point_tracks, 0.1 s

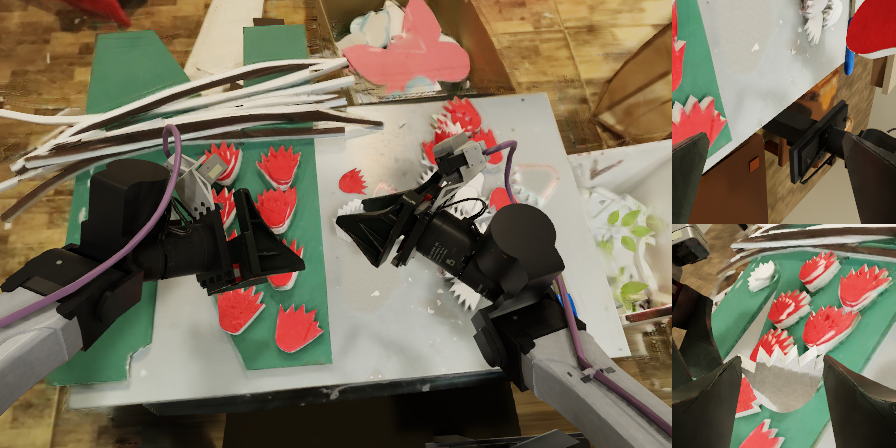R 28 -16 565, -77 -55 32, 57 -39 72, 52. L -78 55 580, 75 -8 65, 62 -27 -74, 87. Camera 700, 0 -37 -93
0: (440.3, 267.4, 0.527)
1: (342.5, 222.6, 0.539)
2: (373.6, 201.4, 0.591)
10: (183.9, 282.5, 0.502)
11: (298.2, 258.5, 0.541)
12: (255.0, 275.0, 0.620)

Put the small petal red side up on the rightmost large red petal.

0: (438.8, 259.4, 0.536)
1: (343.5, 215.5, 0.527)
2: (363.7, 195.3, 0.579)
10: (177.1, 261.8, 0.498)
11: (294.6, 237.5, 0.521)
12: (262.7, 271.9, 0.602)
